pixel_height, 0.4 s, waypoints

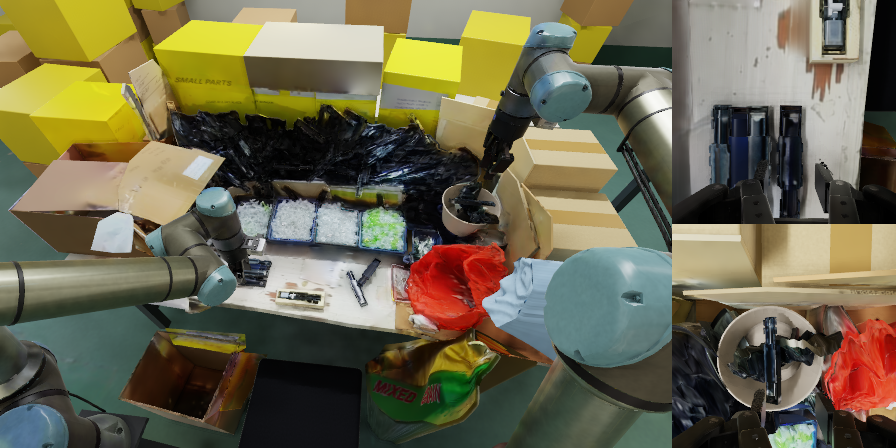R 384 531 622, 0 100 0, -10 0 -99, 44. L -271 811 486, -1 100 0, -10 0 -99, 42. Camera 864, 0 77 64, 100 0 0

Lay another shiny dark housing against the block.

R487170333500500500499 L289261063497460502500
